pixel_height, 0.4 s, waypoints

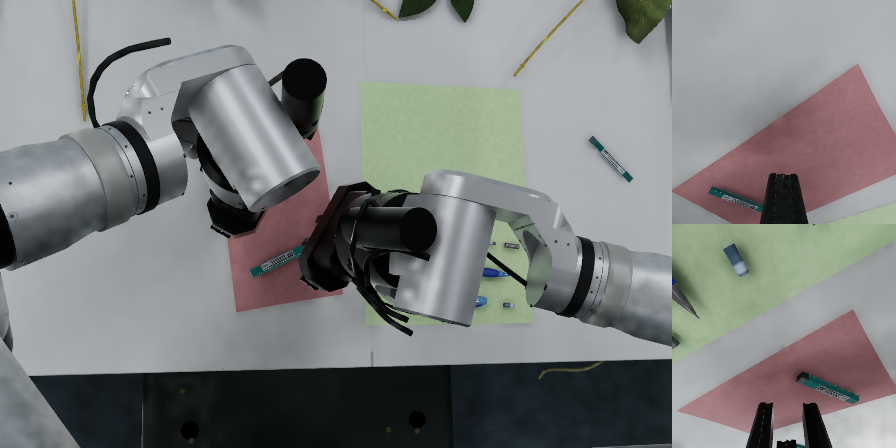R 135 816 110, -27 95 14, -47 -1 -88, 21. L 63 817 150, 9 99 -5, 48 0 88, 0. Camera 860, 18 97 14, 98 -19 0

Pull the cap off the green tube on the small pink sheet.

R329240049500500500501 L257207058500488500515
